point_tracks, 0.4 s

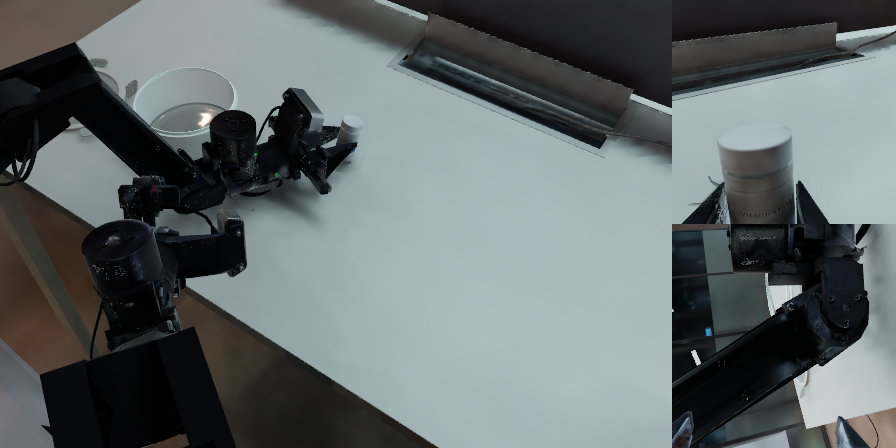R -206 -18 790, -10 -58 81, -8 81 57, 67. L 10 -126 1022, 87 -32 38, 49 67 -56, 32. Camera 748, 0 -64 -77
0: (145.7, 274.4, 0.693)
1: (155.6, 176.1, 0.765)
2: (161.0, 238.4, 0.815)
10: (270.4, 162.9, 0.976)
11: (351.5, 150.4, 1.007)
12: (334.3, 129.7, 1.036)

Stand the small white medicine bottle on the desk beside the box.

0: (145.7, 274.5, 0.693)
1: (155.6, 176.2, 0.765)
2: (161.0, 238.3, 0.815)
10: (270.6, 166.4, 0.981)
11: (348.9, 151.0, 1.016)
12: (336.5, 135.9, 1.037)
